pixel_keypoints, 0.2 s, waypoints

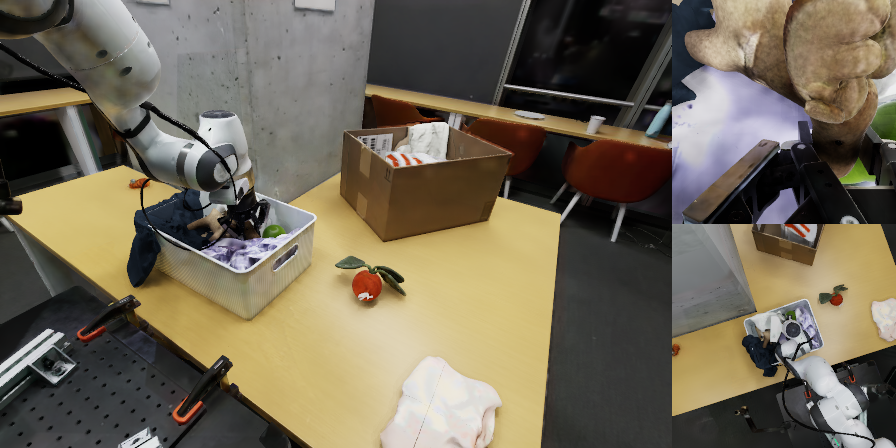R -233 33 896, 2 75 66, 79 -42 45, 37. Camera 621, 6 -84 -54

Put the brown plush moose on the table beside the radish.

R410453476416510487423505469
